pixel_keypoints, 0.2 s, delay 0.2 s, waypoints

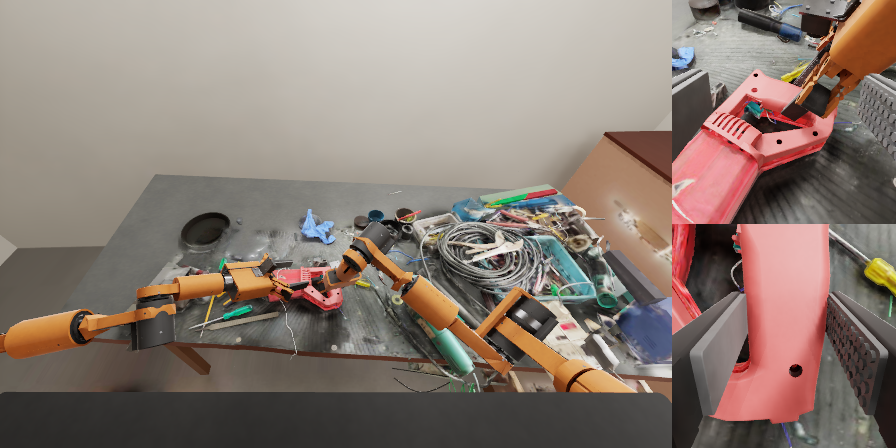R -5 192 843, -13 37 92, 96 -20 21, 41. L -97 129 718, 67 3 74, 58 59 -56, 71. Base. Camera 800, 0 -69 -73

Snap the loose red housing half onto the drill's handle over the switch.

R503584503491597505504592500 L423581500473594497454555503 B500500500
